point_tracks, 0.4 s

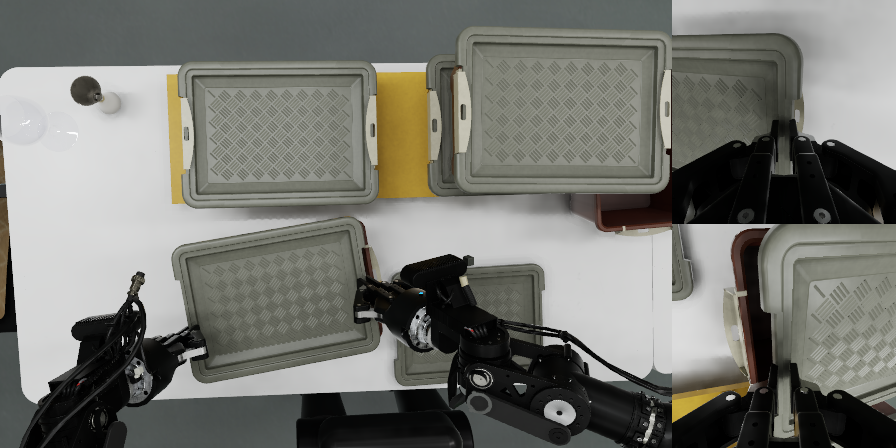R 47 95 864, -46 -24 85, -89 18 -43, 12. L -220 167 844, 22 -15 96, -96 15 24, 12. Camera 1033, 8 5 -100
0: (411.1, 314.4, 0.761)
1: (375.3, 282.9, 0.871)
2: (357.6, 287.5, 0.857)
10: (147.4, 365.9, 0.728)
11: (181.2, 335.5, 0.847)
12: (200.3, 333.4, 0.840)

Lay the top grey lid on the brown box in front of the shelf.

0: (413.9, 314.3, 0.764)
1: (375.3, 283.2, 0.871)
2: (364.1, 286.2, 0.863)
10: (153.8, 365.0, 0.734)
11: (190.3, 334.3, 0.852)
12: (202.0, 333.0, 0.847)
